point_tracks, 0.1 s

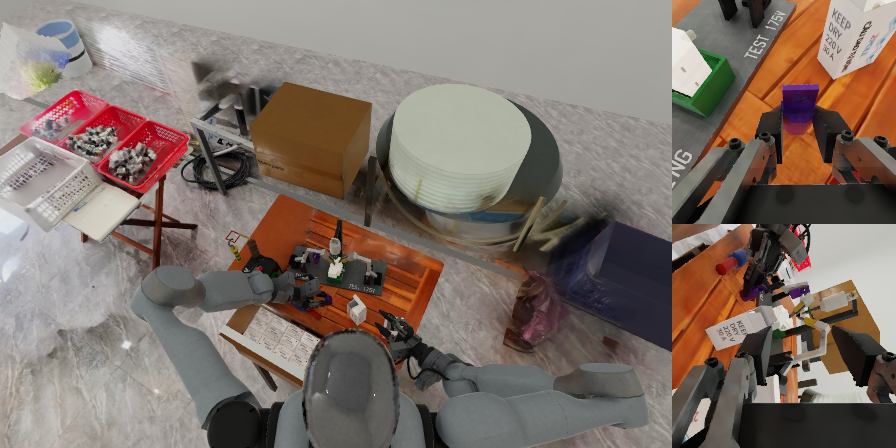R 134 293 1235, -68 -47 56, 15 -84 -53, 54. L -25 268 1405, 76 25 60, 19 80 -57, 26. Camera 1338, -2 -57 -82
0: (409.8, 343.3, 1.168)
1: (377.0, 326.9, 1.255)
2: (381.9, 309.9, 1.216)
10: (301.4, 295.2, 1.333)
11: (330.1, 306.1, 1.392)
12: (327.9, 294.3, 1.418)

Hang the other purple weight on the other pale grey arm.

0: (409.8, 343.3, 1.168)
1: (376.9, 326.9, 1.255)
2: (381.8, 309.8, 1.216)
10: (307.0, 294.4, 1.312)
11: (334.8, 298.6, 1.386)
12: (333.0, 293.6, 1.397)
